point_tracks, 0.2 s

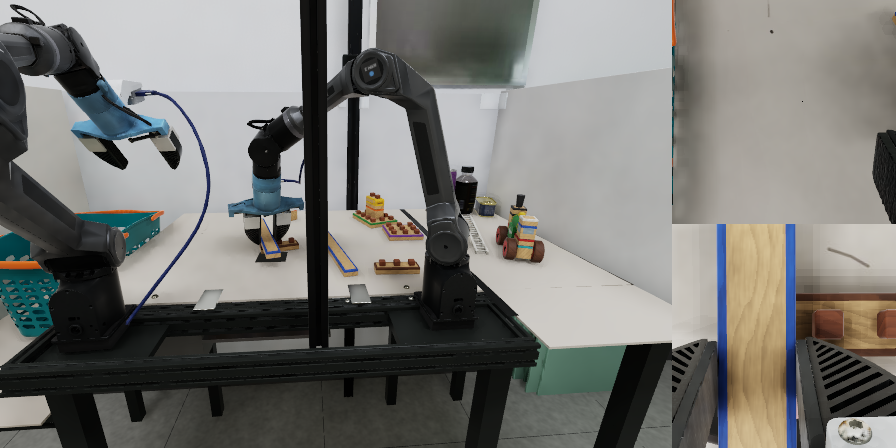R -167 32 794, -14 75 65, 94 -11 33, 31. L -389 -127 678, 3 50 87, 100 -2 -2, 95. Camera 318, 0 -95 -31
0: (267.2, 197.4, 0.716)
1: (256.3, 238.4, 0.785)
2: (277.5, 235.8, 0.802)
10: (111.7, 117.1, 0.574)
11: (175.3, 161.8, 0.676)
12: (120.6, 163.1, 0.679)

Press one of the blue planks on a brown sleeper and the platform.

0: (266.9, 196.0, 0.715)
1: (262.8, 236.4, 0.790)
2: (271.1, 235.4, 0.796)
10: (111.6, 117.1, 0.574)
11: (175.5, 161.8, 0.676)
12: (120.4, 163.1, 0.679)
